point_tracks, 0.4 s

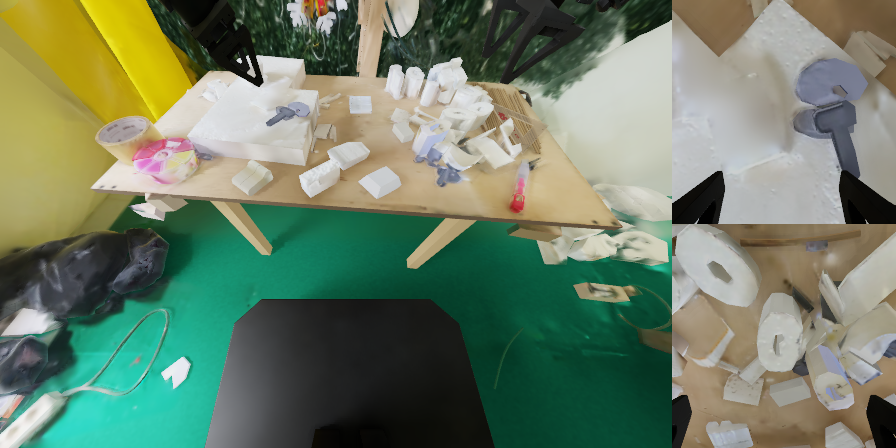R 277 -276 318, -11 49 86, -11 86 -50, 99. L -163 -287 354, 36 25 90, 56 71 -42, 65. Base. Camera 277, 0 -50 -87
0: (589.3, -69.4, 0.215)
1: (488.6, 47.5, 0.348)
2: (512.1, 77.3, 0.289)
10: (178.5, -18.1, 0.246)
11: (258.4, 80.4, 0.336)
12: (241.7, 63.4, 0.372)
base: (0.000, 0.000, 0.000)

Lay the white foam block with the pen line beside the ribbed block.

0: (589.1, -69.3, 0.215)
1: (488.5, 47.6, 0.348)
2: (512.2, 77.3, 0.288)
10: (159.7, -23.4, 0.263)
11: (243.3, 68.6, 0.353)
12: (227.4, 53.6, 0.388)
